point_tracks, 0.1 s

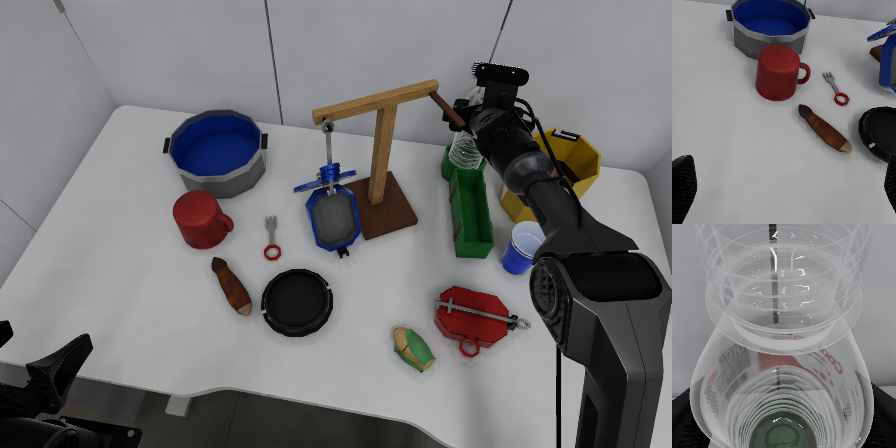R 265 -200 778, 18 -39 90, 98 19 -12, 64. L -321 126 463, 23 -40 89, 97 8 -21, 100. Camera 716, 0 -53 -85
0: (491.5, 125.6, 0.669)
1: (458.5, 109.9, 0.783)
2: (505.6, 117.2, 0.773)
10: (-83.0, 433.5, 0.356)
11: (85.7, 348.6, 0.450)
12: (-5.9, 333.1, 0.476)

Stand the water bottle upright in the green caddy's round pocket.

0: (488.1, 136.0, 0.689)
1: (467.3, 122.0, 0.801)
2: (491.3, 125.9, 0.795)
10: (-83.1, 433.5, 0.356)
11: (85.8, 348.5, 0.450)
12: (-5.9, 333.1, 0.476)
